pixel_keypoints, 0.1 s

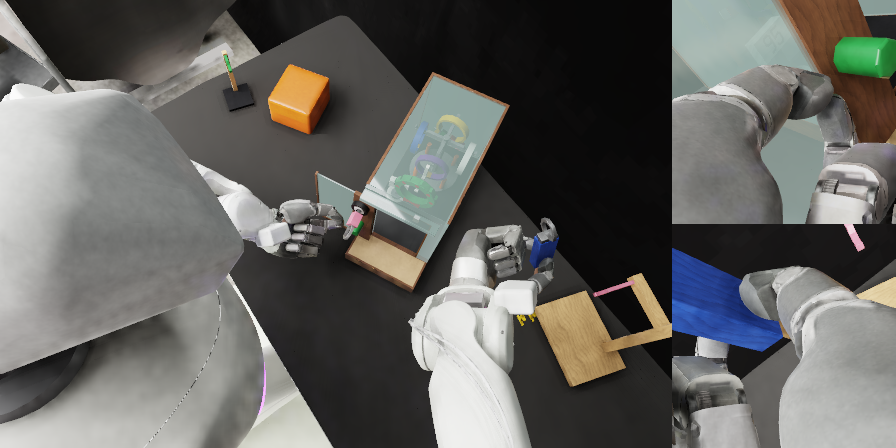R 298 45 688, 95 -27 17, 32 75 -58, 12, tips -45 -82 191, -43 -102 191, -23 -75 100, -5 -78 94, 15 -85 83. L 13 -13 911, 99 -13 -3, 10 57 81, 0, tips -34 93 187, -35 98 186, -17 76 102, 2 79 96, 21 80 84. Camera 948, 0 -37 -93

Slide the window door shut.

R665607478736572479743590492t500500500i500501500r500500500 L449507500511499503510488498t500500500m500500500
